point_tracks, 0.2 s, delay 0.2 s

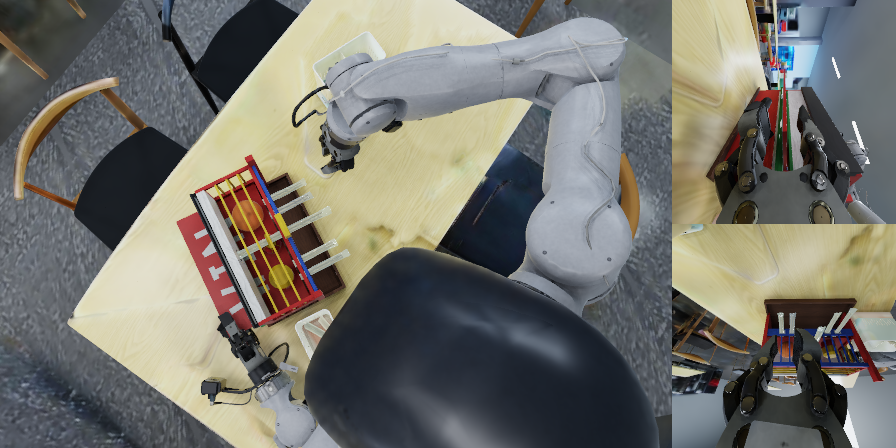R -10 -123 1001, -19 26 95, 46 88 -15, 21. L -220 192 1062, -59 -80 14, 0 -17 -99, 33. Camera 1179, 0 -16 -99
0: (343.9, 132.8, 0.888)
1: (326.1, 150.1, 1.004)
2: (335.9, 168.7, 0.998)
10: (261.0, 368.5, 1.045)
11: (224.6, 318.9, 1.036)
12: (230.0, 318.7, 1.088)

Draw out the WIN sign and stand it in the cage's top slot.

0: (343.8, 132.8, 0.888)
1: (326.1, 150.3, 1.004)
2: (335.9, 168.7, 0.998)
10: (260.7, 367.7, 1.047)
11: (226.1, 318.2, 1.053)
12: (228.1, 318.1, 1.073)
